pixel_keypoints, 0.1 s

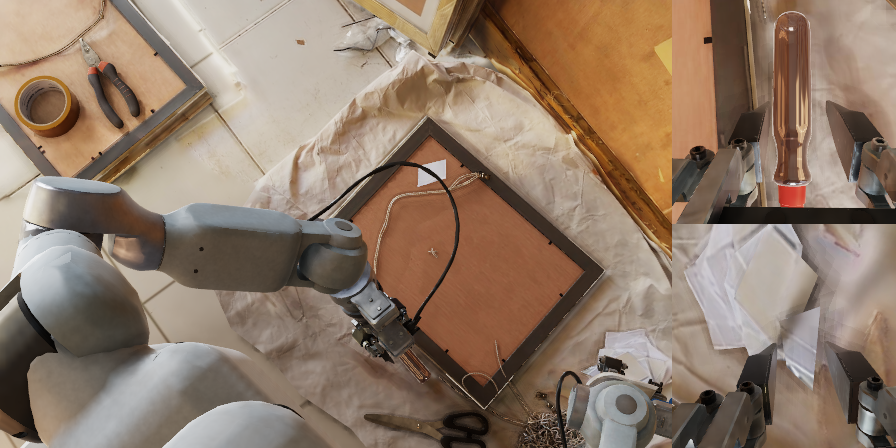R 440 248 1289, 26 -1 97, -24 97 7, 33. L 106 213 1296, 38 57 73, -75 65 -12, 37. Camera 1329, 0 -18 -98

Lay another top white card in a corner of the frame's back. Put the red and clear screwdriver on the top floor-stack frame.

R770746500767703500760744500 L539641500551709500576676500
